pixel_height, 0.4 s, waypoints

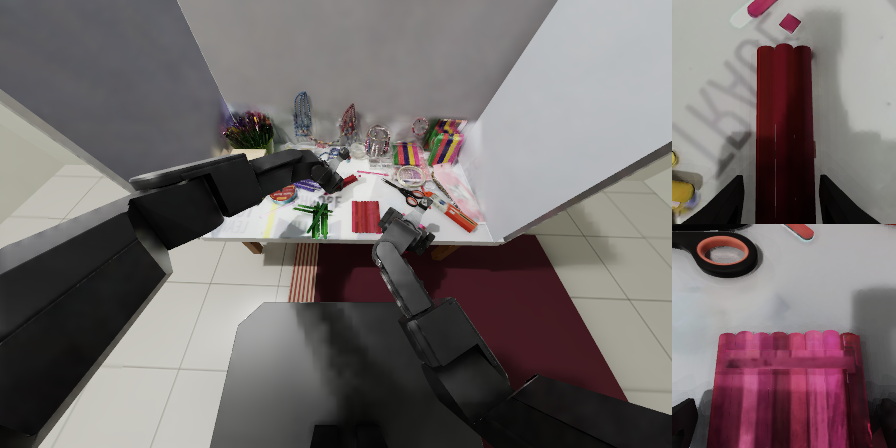R 225 515 286, 45 73 51, 75 1 -67, 99. L 4 515 467, 44 84 32, 58 0 -82, 42. Base. Camera 528, 0 86 51, 100 0 0

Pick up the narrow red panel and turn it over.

R407229011499500500501 L336185011499500500485 B500500500
